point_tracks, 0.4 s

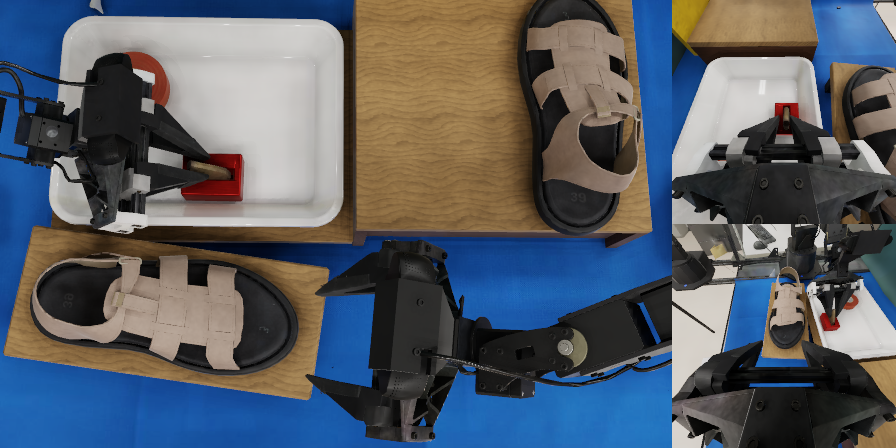R -9 94 609, -83 4 56, 10 -97 21, 65. L -141 -59 739, 77 13 62, 1 98 -22, 16. Camera 777, 2 -21 -98
0: (456.5, 343.5, 0.542)
1: (319.9, 386.9, 0.600)
2: (330.3, 285.7, 0.618)
10: (80.3, 142.1, 0.664)
11: (196.6, 183.1, 0.735)
12: (197.8, 149.1, 0.743)

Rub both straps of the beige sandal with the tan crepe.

0: (456.4, 343.5, 0.542)
1: (319.9, 386.9, 0.600)
2: (330.3, 285.8, 0.618)
10: (84.2, 143.9, 0.663)
11: (201.0, 177.9, 0.734)
12: (201.9, 159.0, 0.738)
